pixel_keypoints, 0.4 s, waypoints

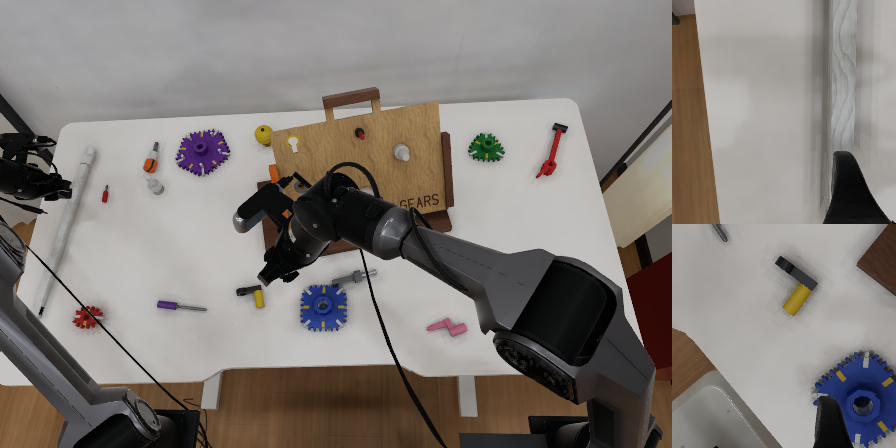R -73 58 719, -29 37 88, 65 -60 46, 38. L -572 -66 944, 8 13 99, 100 3 -9, 35. Camera 873, -6 -41 -91

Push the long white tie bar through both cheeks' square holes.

R470514495441569499465535495 L177436504236457503208455503
